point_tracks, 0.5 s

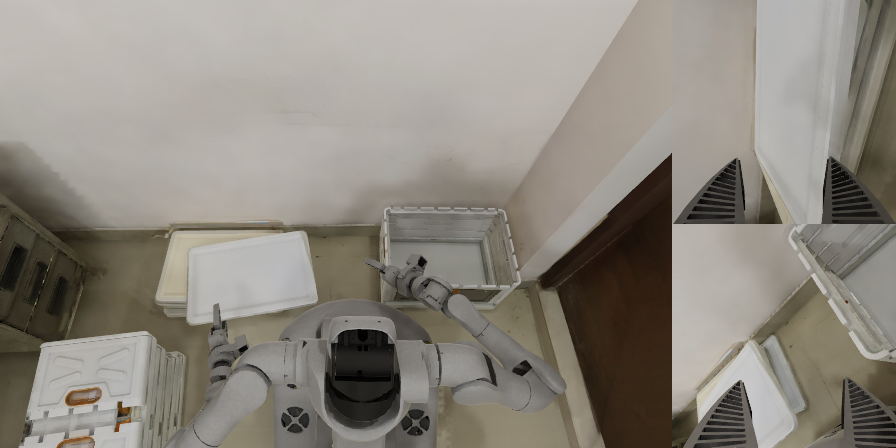R 149 165 1421, -40 -9 91, 70 62 36, 99. L -447 353 1526, -26 -53 81, 14 81 57, 87. Camera 1725, -2 -51 -86
0: (395.2, 276.7, 1.312)
1: (366.3, 260.2, 1.399)
2: (388.0, 279.1, 1.443)
10: (221.1, 338.9, 1.429)
11: (224.5, 324.4, 1.557)
12: (216.1, 305.7, 1.496)

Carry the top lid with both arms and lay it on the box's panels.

0: (394.5, 275.8, 1.312)
1: (365.4, 258.9, 1.398)
2: (387.3, 278.2, 1.443)
10: (219.7, 340.8, 1.428)
11: (223.2, 325.8, 1.556)
12: (214.5, 307.2, 1.492)
